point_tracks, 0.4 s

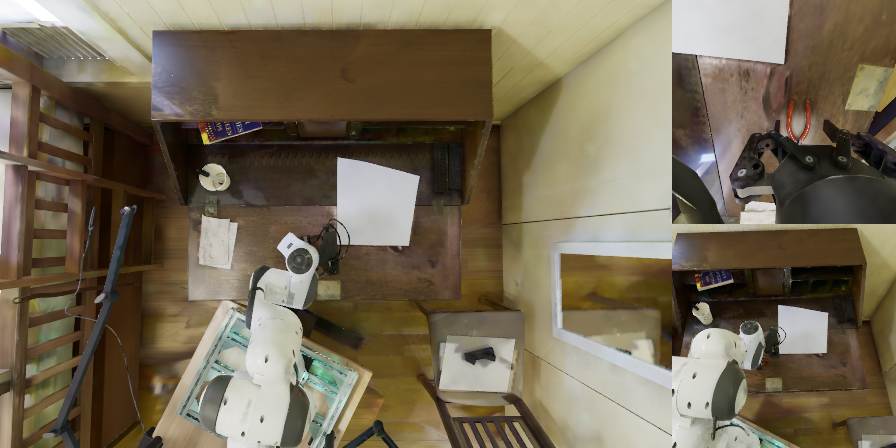R -92 110 1433, 0 3 100, 9 100 -3, 75. Camera 1458, 0 -4 -100
0: (306.6, 257.6, 1.314)
1: (308.0, 242.3, 1.435)
2: (310.5, 269.6, 1.432)

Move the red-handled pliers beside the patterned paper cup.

0: (307.9, 256.4, 1.334)
1: (308.9, 241.6, 1.456)
2: (311.4, 268.4, 1.453)
